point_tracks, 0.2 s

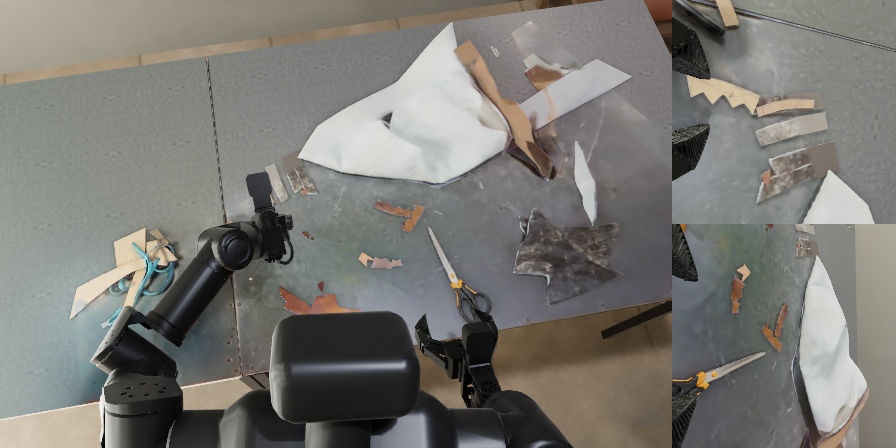R 229 174 1166, -11 -55 83, 99 -12 5, 95. L -159 -4 1351, -11 -12 99, 98 -20 8, 44. Camera 1297, 0 -38 -93
0: (462.9, 349.9, 1.067)
1: (418.5, 311.1, 1.163)
2: (472.4, 303.8, 1.170)
10: (269.9, 228.8, 1.232)
11: (283.4, 219.9, 1.353)
12: (257.3, 225.1, 1.348)

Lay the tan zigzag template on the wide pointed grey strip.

10: (267.0, 233.3, 1.228)
11: (281.0, 224.3, 1.349)
12: (254.6, 229.4, 1.344)
